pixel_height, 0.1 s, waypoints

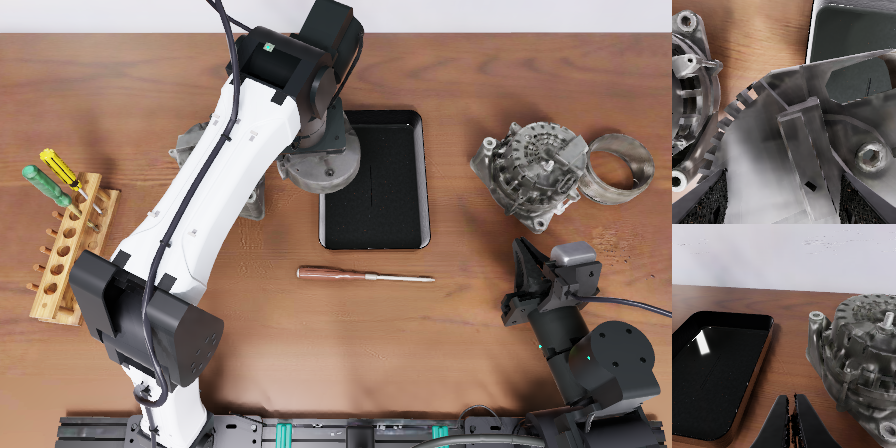R 234 600 182, -20 22 96, 98 0 20, 0. L -50 591 332, -5 96 26, 99 3 10, 54. Camera 797, -1 94 34, 100 1 0

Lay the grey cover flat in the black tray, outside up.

R520248195500500500500 L361171141502491498459
